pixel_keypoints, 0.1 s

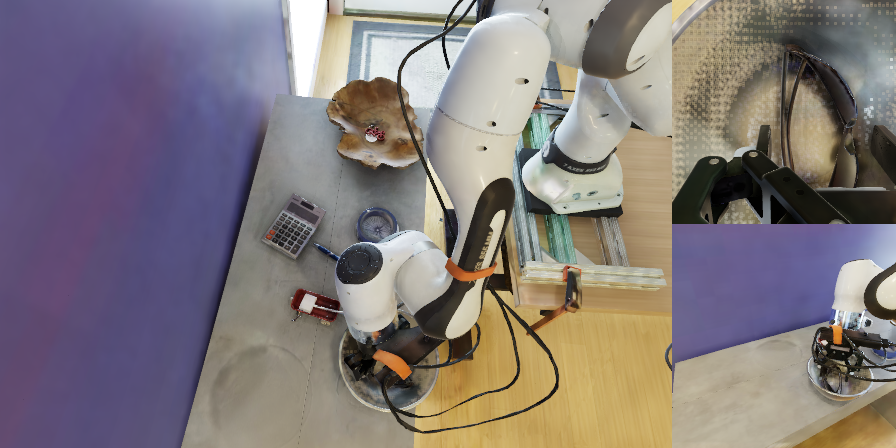R 94 280 866, 18 66 73, -79 54 -29, 75. Camera 937, 0 -46 -89

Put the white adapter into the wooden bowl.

R542651425567673433533720433
